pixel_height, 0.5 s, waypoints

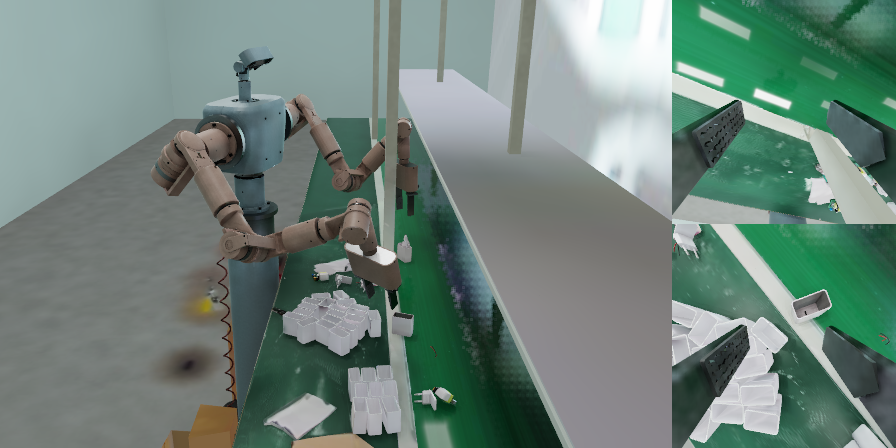R 126 751 1473, 22 91 36, 75 8 -66, 70. L 266 743 2203, 6 100 -2, 37 -4 -93, 82. Camera 873, 0 34 94, 100 0 0

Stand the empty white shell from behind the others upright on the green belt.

R402302098507458486498
